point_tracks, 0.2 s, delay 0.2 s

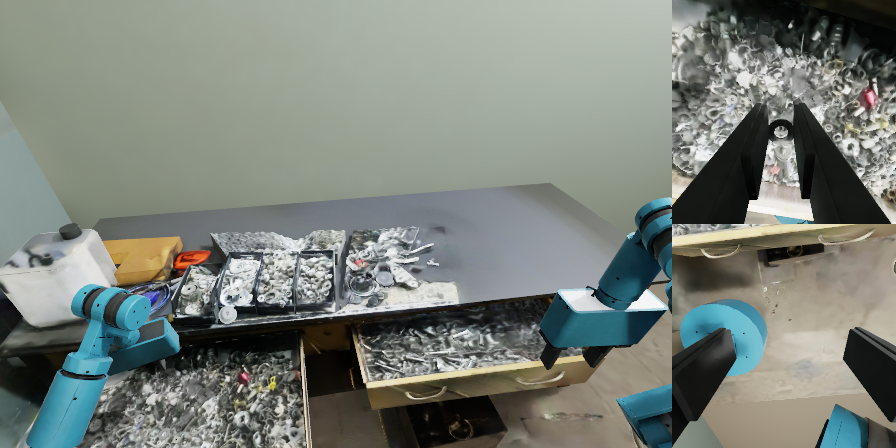R 414 239 567, 1 82 57, 100 -3 3, 72. L -422 335 753, -3 69 72, 93 -25 28, 16. Base. Camera 707, 0 -81 -58
0: (600.9, 314.1, 0.499)
1: (544.1, 359.9, 0.566)
2: (594.9, 357.7, 0.569)
10: (135.4, 345.0, 0.666)
11: (165.0, 363.5, 0.758)
12: (148.6, 369.2, 0.748)
base: (0.000, 0.000, 0.000)

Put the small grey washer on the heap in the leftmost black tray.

0: (600.9, 314.2, 0.499)
1: (544.1, 360.0, 0.566)
2: (594.7, 357.7, 0.569)
10: (141.4, 300.1, 0.649)
11: (171.0, 325.5, 0.739)
12: (154.8, 329.2, 0.732)
